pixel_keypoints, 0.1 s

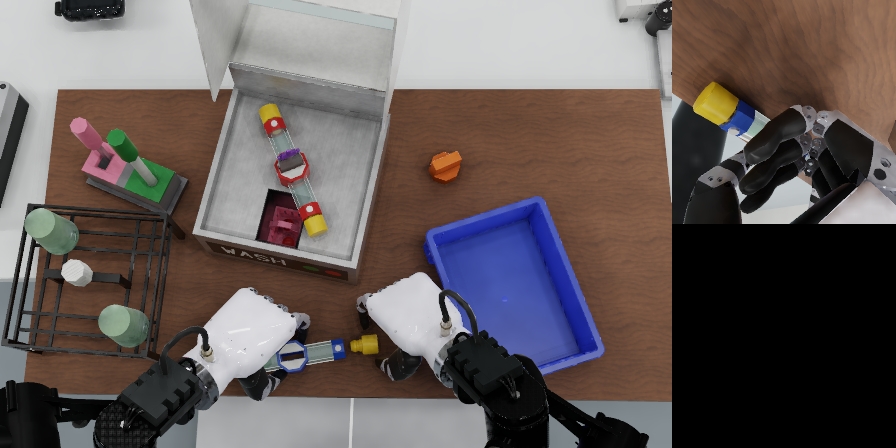R 44 143 927, -57 44 69, -38 -89 26, 37, tips -56 110 186, -63 170 204, -63 120 151, -83 124 141, -103 129 132. L -52 158 919, 50 45 74, 49 -85 18, 35, tips 36 110 188, 38 182 198, 43 127 147, 64 131 139, 85 135 132. Camera 976, -3 -26 -96

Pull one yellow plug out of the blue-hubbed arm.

R602623500547715499526640501i500501500 L396645500461687496453709503t500500500m500500500
